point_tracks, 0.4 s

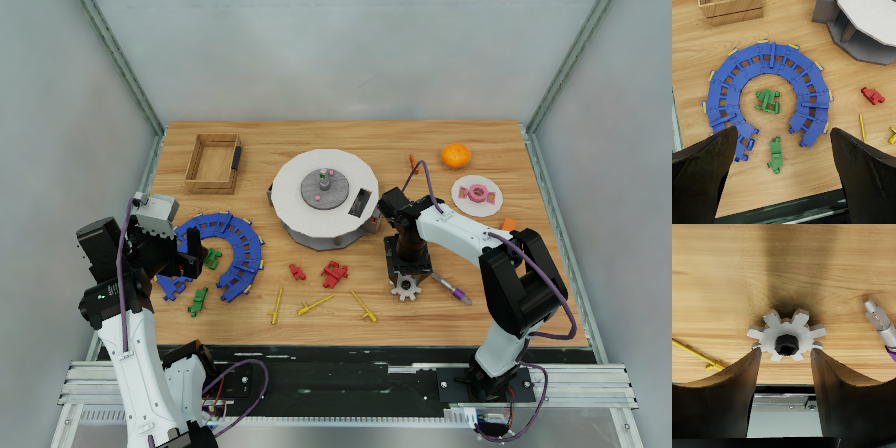R 166 137 961, 2 50 86, 100 -6 1, 47. L -311 46 820, 21 -43 88, 97 21 -13, 87. Camera 941, -2 -50 -86
0: (413.0, 259.8, 0.857)
1: (391.5, 281.9, 0.961)
2: (419.5, 280.3, 0.962)
10: (146.9, 278.9, 0.715)
11: (208.0, 252.4, 0.813)
12: (159.7, 241.1, 0.827)

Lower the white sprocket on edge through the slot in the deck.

0: (414.1, 262.8, 0.862)
1: (392.6, 284.6, 0.965)
2: (420.2, 283.1, 0.966)
10: (146.9, 279.0, 0.715)
11: (207.9, 252.4, 0.813)
12: (159.6, 241.2, 0.827)
